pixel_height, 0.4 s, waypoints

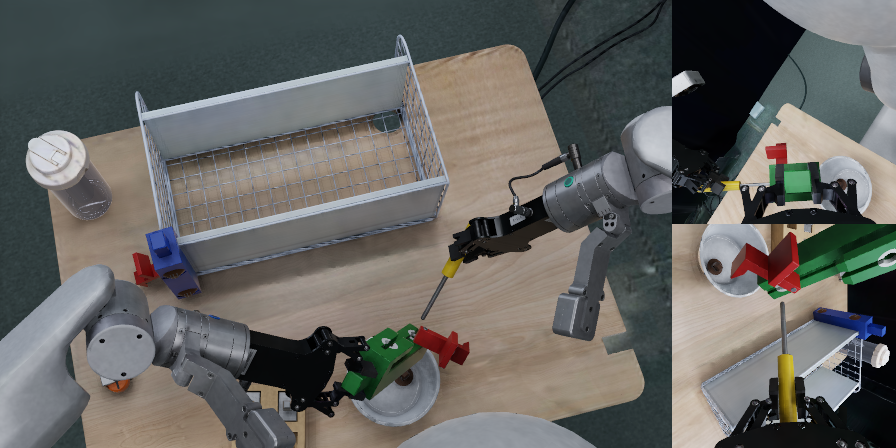R 153 937 275, -62 77 -13, -77 -63 -5, 15. L 22 874 117, 87 49 -12, -42 56 -72, 22. Camera 1217, 0 95 31, 100 0 0

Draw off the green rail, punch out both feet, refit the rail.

R457270266500500500485 L357380343500500500478
